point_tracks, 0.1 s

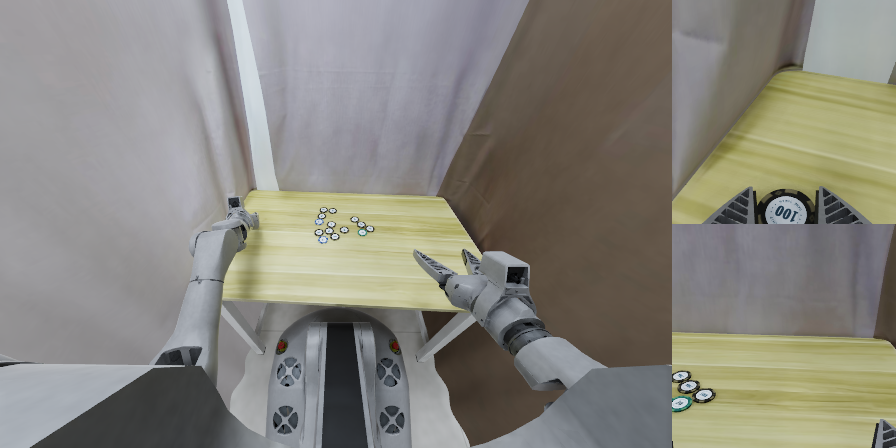R 275 78 511, -1 -37 93, 100 0 2, 119. L -370 -35 830, -26 -19 95, 96 -19 22, 36. Base. Camera 571, 1 -74 -68
0: (470.1, 283.3, 0.399)
1: (414.0, 253.6, 0.510)
2: (466.2, 253.4, 0.512)
10: (244.6, 220.9, 0.716)
11: (256.6, 214.7, 0.836)
12: (242.8, 217.1, 0.824)
base: (0.000, 0.000, 0.000)

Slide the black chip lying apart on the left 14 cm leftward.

0: (470.1, 283.3, 0.399)
1: (414.0, 253.7, 0.510)
2: (466.2, 253.5, 0.512)
10: (244.8, 221.3, 0.718)
11: (255.9, 215.2, 0.837)
12: (244.0, 217.3, 0.826)
